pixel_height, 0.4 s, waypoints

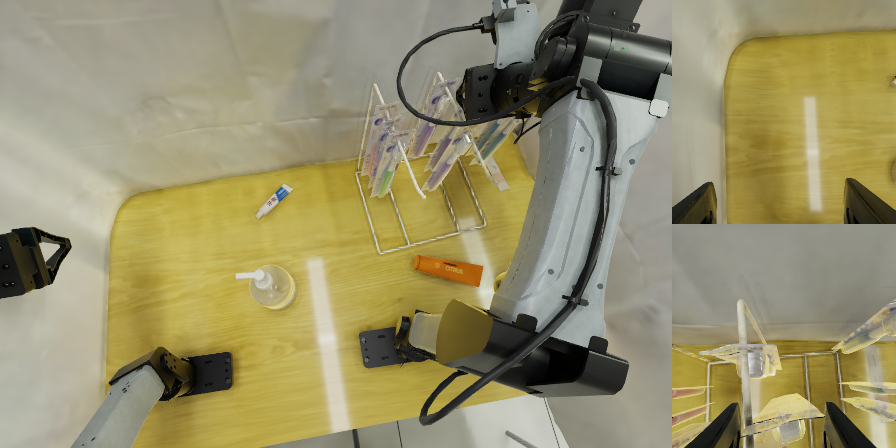R 208 402 343, -12 78 61, 98 1 19, 41. L -384 397 100, -10 86 49, 99 2 16, 61. Camera 723, -1 95 32, 100 1 0

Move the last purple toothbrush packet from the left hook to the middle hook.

R459092318499493500497 L034249327500500500501
